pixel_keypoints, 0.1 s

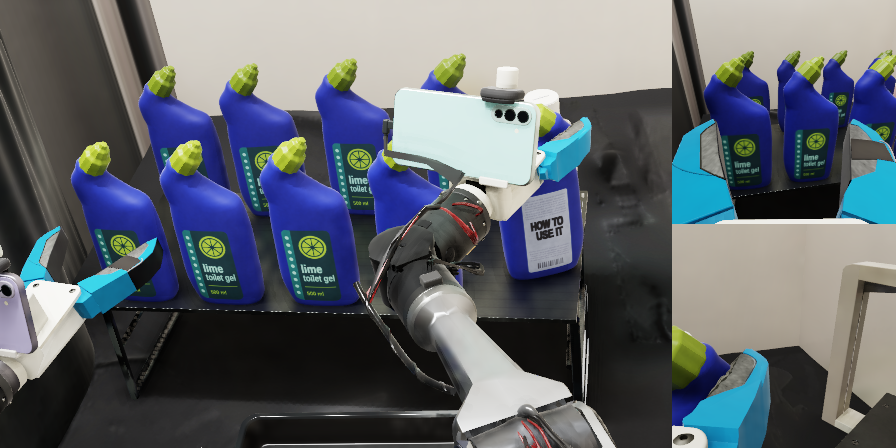R 238 -106 1032, 62 -50 61, 78 27 -57, 50. L -240 17 1007, 36 -59 72, 92 10 -38, 111. Camera 883, -16 -81 -57

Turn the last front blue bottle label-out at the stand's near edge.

R673404472697321473726326498 L209635500325533501227514499
